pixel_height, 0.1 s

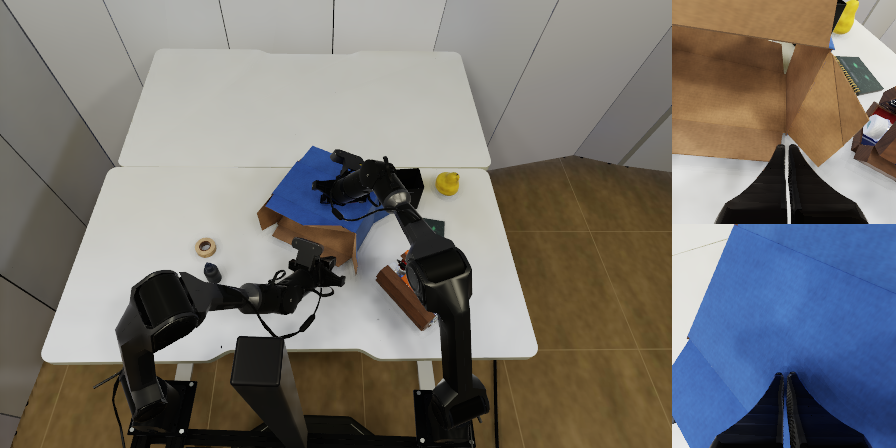R -4 840 619, -51 80 30, 85 51 10, 0. L 14 899 470, 50 54 68, 86 -25 -44, 0. Camera 997, 2 84 54, 100 -3 0

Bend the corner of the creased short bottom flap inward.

R328207129493500496500 L346268096496497497500
